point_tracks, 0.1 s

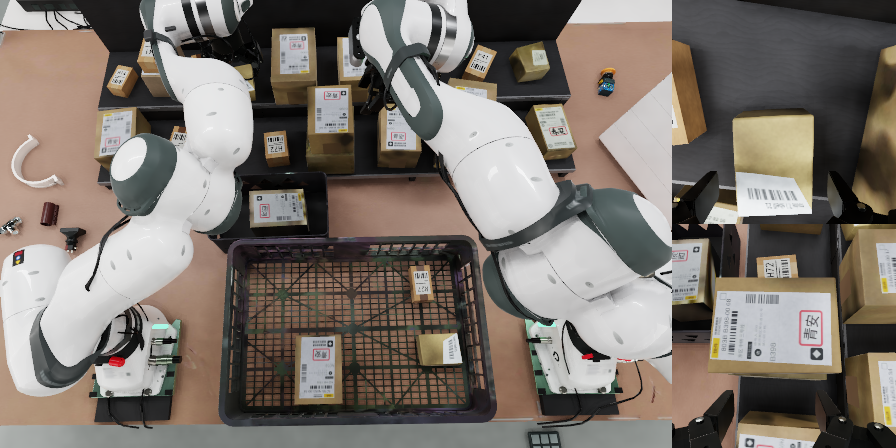R 65 -289 923, -33 34 88, -4 -94 35, 71. L -260 -397 1079, 3 36 93, 99 -16 3, 89. Camera 1040, -1 -34 -94
0: (387.4, 62.3, 0.818)
1: (365.5, 115.2, 0.907)
2: (362.9, 82.7, 0.939)
10: (226.5, 41.7, 0.967)
11: (259.4, 73.6, 1.080)
12: (219.2, 79.8, 1.077)

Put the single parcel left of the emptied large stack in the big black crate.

0: (387.4, 62.3, 0.818)
1: (365.5, 115.3, 0.907)
2: (362.9, 82.6, 0.939)
10: (229.6, 50.8, 0.998)
11: (260.0, 80.7, 1.113)
12: (221.5, 86.1, 1.108)
